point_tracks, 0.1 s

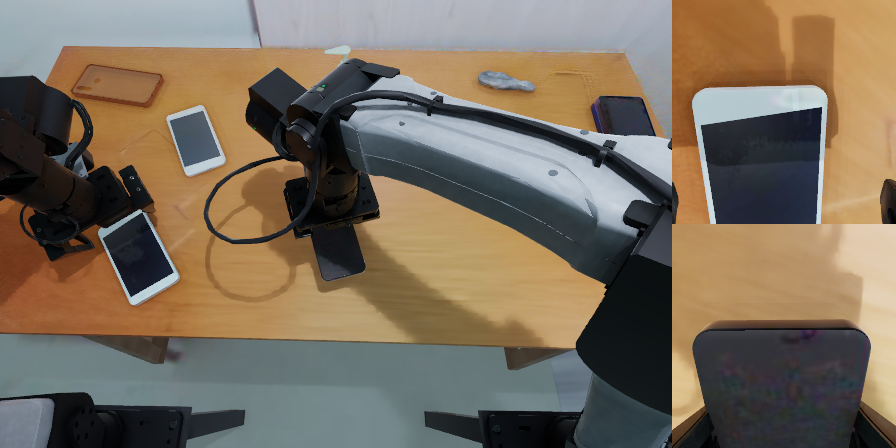R -9 -4 528, -4 35 93, 96 -24 13, 63. L -326 0 554, -2 29 96, 82 -54 18, 98. Camera 554, 0 -43 -90
0: (332.8, 182.8, 0.416)
1: (301.7, 228.4, 0.522)
2: (357.6, 214.4, 0.534)
10: (62.1, 194.7, 0.439)
11: (153.5, 202.8, 0.564)
12: (80.2, 245.8, 0.543)

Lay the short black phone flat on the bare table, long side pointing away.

0: (300.0, 182.2, 0.421)
1: (277.8, 223.7, 0.528)
2: (326.4, 219.1, 0.536)
10: (61.9, 194.9, 0.439)
11: (153.4, 202.9, 0.564)
12: (80.2, 245.9, 0.543)
